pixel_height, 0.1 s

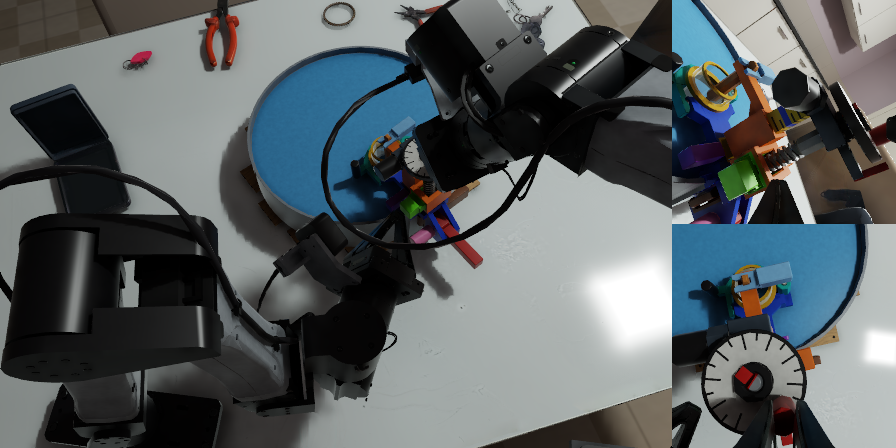R 83 525 363, -15 87 47, 91 -7 42, 12. L 23 599 317, 32 5 95, 52 -84 -13, 0. Camera 737, -6 88 47, 100 7 0

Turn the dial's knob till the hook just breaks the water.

R457151211497498506494 L394223137500500500500
